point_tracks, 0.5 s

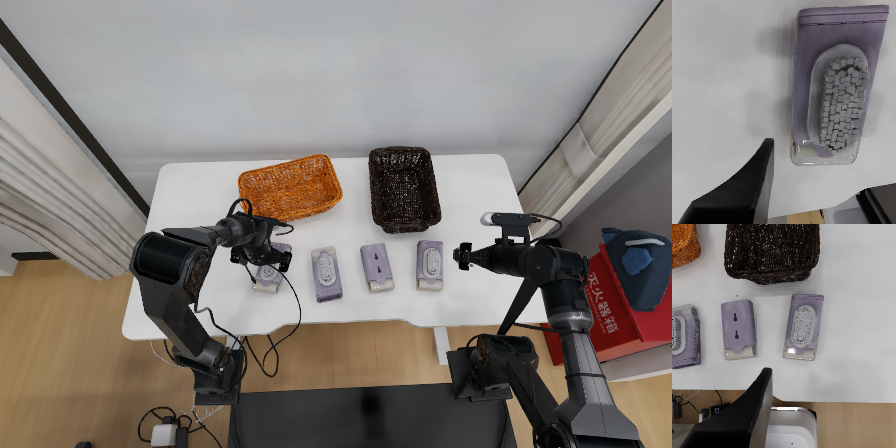R 311 67 802, -15 1 99, 99 5 15, 100. L -189 108 993, 0 45 89, 98 16 -8, 100. Camera 1014, 1 -50 -87
0: (515.3, 260.1, 0.684)
1: (454.3, 254.0, 0.793)
2: (505.8, 256.3, 0.811)
10: (256.8, 246.7, 0.885)
11: (287.2, 268.4, 0.988)
12: (243.7, 260.7, 0.997)

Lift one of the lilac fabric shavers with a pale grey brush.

0: (515.2, 260.1, 0.684)
1: (454.2, 254.0, 0.793)
2: (505.7, 256.3, 0.811)
10: (262.8, 255.3, 0.943)
11: (290.8, 275.5, 1.044)
12: (250.0, 267.1, 1.056)
